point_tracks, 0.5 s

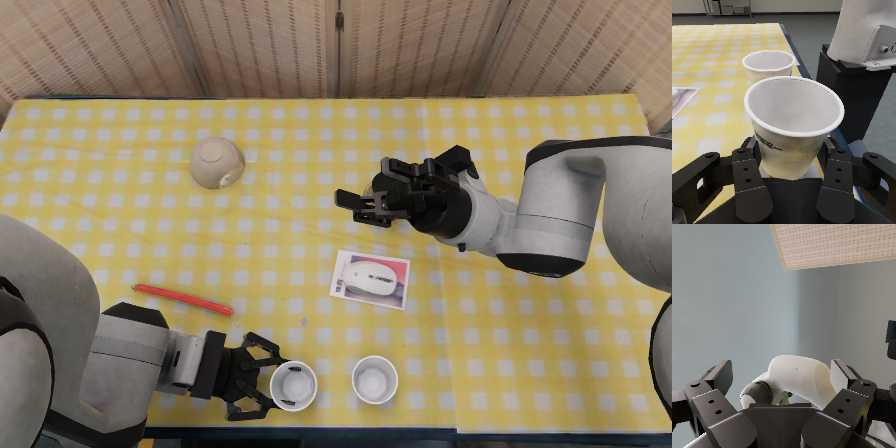R 31 -49 558, -82 -22 -53, -57 34 75, 85. L -79 263 760, 90 30 33, -15 90 -42, 47. Camera 851, 0 -40 -92
0: (433.0, 206.9, 0.621)
1: (390.8, 164.3, 0.518)
2: (337.0, 199.8, 0.597)
10: (215.5, 370.4, 0.721)
11: (283.5, 406.6, 0.746)
12: (291.3, 364.1, 0.773)

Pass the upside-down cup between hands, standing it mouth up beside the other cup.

0: (432.9, 206.9, 0.621)
1: (390.6, 164.4, 0.518)
2: (336.9, 199.8, 0.596)
10: (218.5, 372.8, 0.735)
11: (284.3, 408.5, 0.763)
12: (292.4, 366.7, 0.789)
